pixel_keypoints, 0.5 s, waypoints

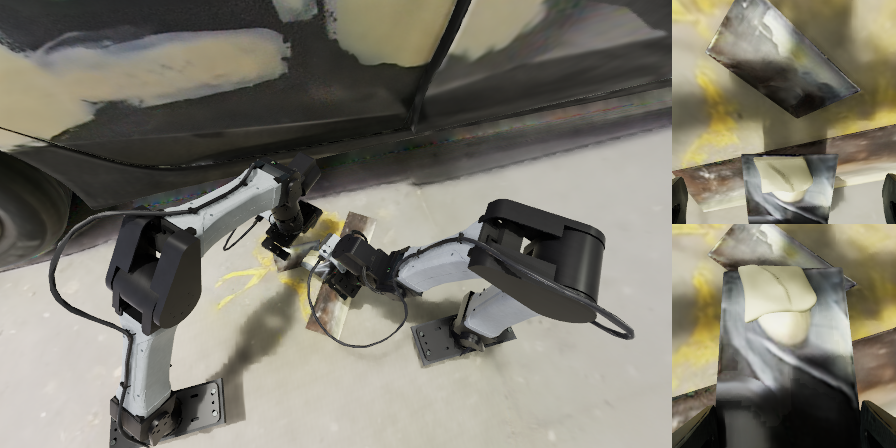R 3 112 761, -48 8 87, 56 -73 38, 71. L -94 41 754, 7 50 86, 55 -74 39, 98. Camera 822, 0 -45 -89

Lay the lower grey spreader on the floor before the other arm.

R524568487485581486505541483 L452486498476497499447553499
